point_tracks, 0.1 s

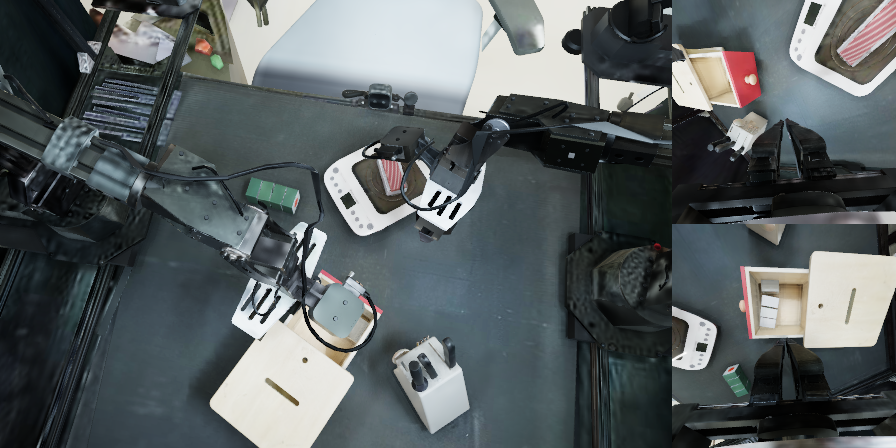R -55 111 600, 17 47 87, -54 78 -31, 0. L 136 17 625, -21 56 80, 52 -62 58, 0. Camera 745, 0 -30 -96
0: (272.4, 270.1, 0.496)
1: (301.7, 295.3, 0.603)
2: (293.8, 306.9, 0.597)
10: (463.5, 183.6, 0.529)
11: (429.7, 230.9, 0.630)
12: (424.4, 239.4, 0.619)

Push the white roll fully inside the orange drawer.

0: (288.4, 282.2, 0.492)
1: (315.3, 307.1, 0.598)
2: (307.2, 318.9, 0.592)
10: (462.4, 183.9, 0.529)
11: (429.2, 231.2, 0.631)
12: (423.9, 239.8, 0.619)
